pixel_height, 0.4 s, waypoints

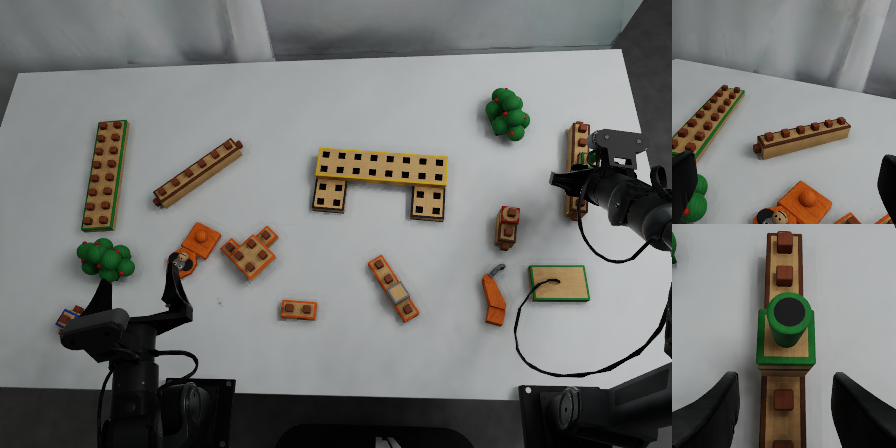R 392 789 391, 13 78 61, 98 0 -21, 51. L -347 674 185, -17 21 96, 98 -9 19, 100. Camera 869, -7 93 37, 100 8 0

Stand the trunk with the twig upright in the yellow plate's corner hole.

R586182061513500497501
